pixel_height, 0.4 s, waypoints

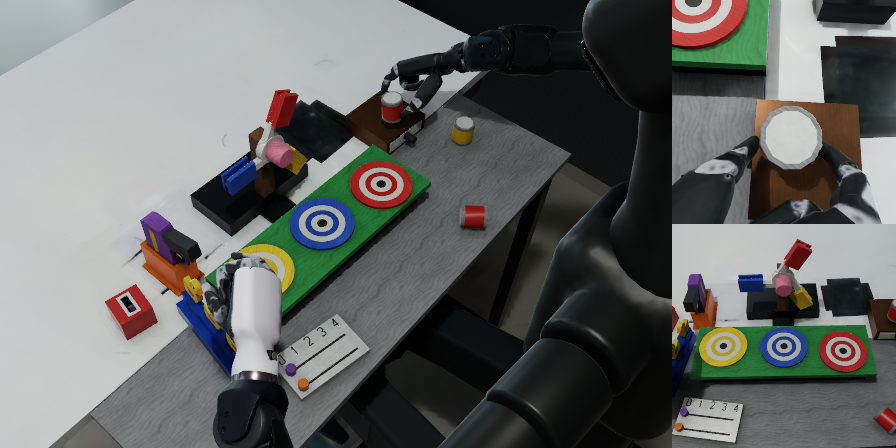R 112 954 1047, -41 83 -38, -74 -7 67, 40, tips 12 92 170, 12 149 186, -2 93 119, -22 96 123, -41 100 123. L -151 813 558, -57 48 67, 52 -41 75, 51, tips 31 97 166, 32 168 174, 30 105 106, 50 108 102, 68 113 99. Camera 1036, 0 78 62, 100 0 0

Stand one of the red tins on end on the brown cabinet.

R388111073496504500484t500499500 L224277223500500500506t500501500i500499500
